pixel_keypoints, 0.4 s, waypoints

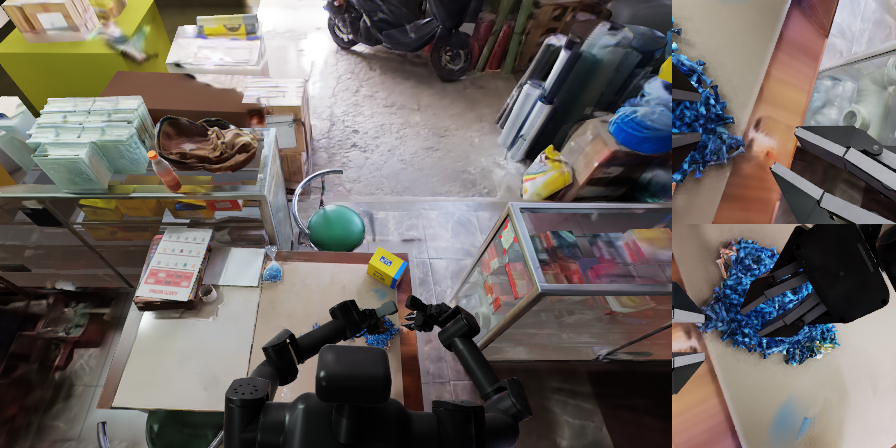R 283 387 1431, -50 33 80, 34 -77 54, 23. L 195 411 1474, 54 32 78, 32 78 -54, 24. Camera 1476, 1 -57 -82

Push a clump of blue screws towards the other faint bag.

R593640500570656498573637502 L532647506548657508545646503
